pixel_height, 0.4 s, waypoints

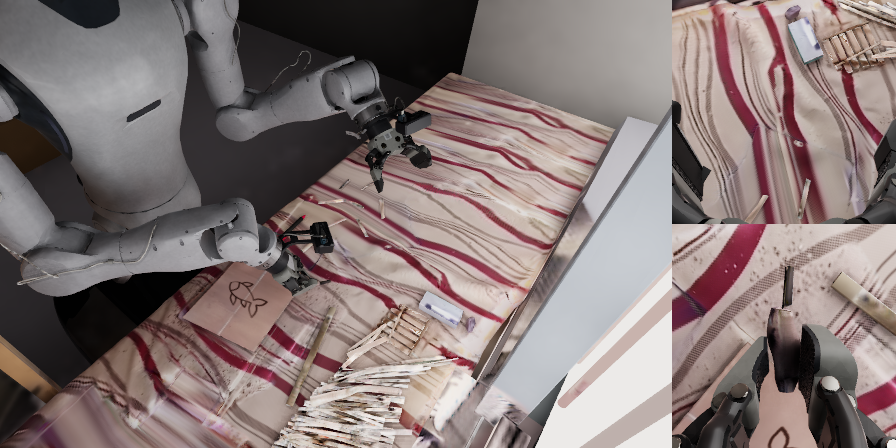R -62 803 558, 49 86 13, 25 0 -97, 21. L 154 628 704, 48 58 -66, -81 1 -59, 121. Camera 859, 0 74 68, 100 0 0

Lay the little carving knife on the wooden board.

R262298055500503501479
